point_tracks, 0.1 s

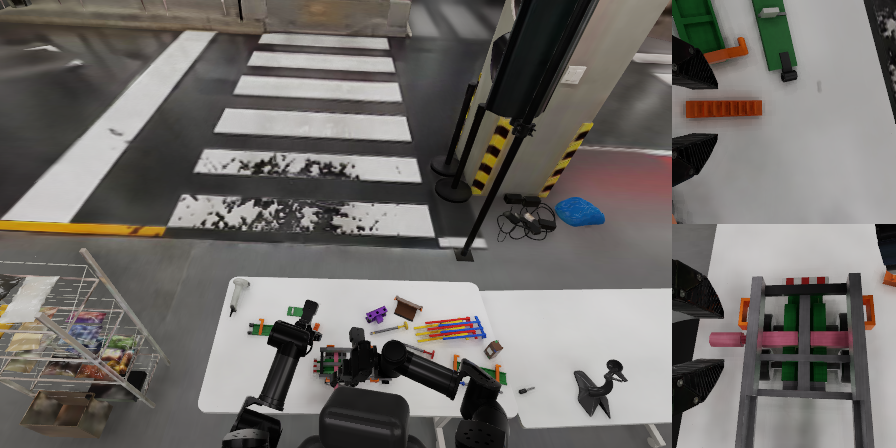R 17 578 1241, -31 66 69, 95 22 22, 38. L -100 449 1406, 15 26 96, 94 28 -22, 42. Camera 1398, 3 -69 -72
0: (351.9, 371.6, 1.158)
1: (333.0, 382.6, 1.234)
2: (348.2, 384.4, 1.247)
10: (304.9, 334.8, 1.291)
11: (318.6, 335.9, 1.399)
12: (304.8, 330.7, 1.412)

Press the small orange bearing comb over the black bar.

0: (351.8, 371.6, 1.158)
1: (332.9, 382.6, 1.234)
2: (348.3, 384.5, 1.247)
10: (304.8, 335.4, 1.295)
11: (318.1, 336.3, 1.404)
12: (304.2, 331.3, 1.416)
